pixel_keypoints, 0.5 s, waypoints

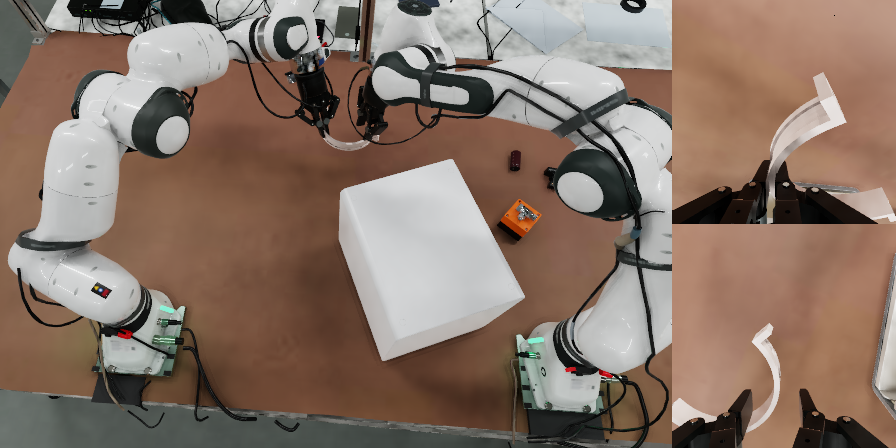R 75 -249 1143, -20 49 85, 32 85 -41, 45. L -33 -257 1210, 22 78 59, 89 -40 21, 9. Camera 1134, 1 -43 -90

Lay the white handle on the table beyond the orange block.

R536326530520358528529389526 L478301500492361499484364501
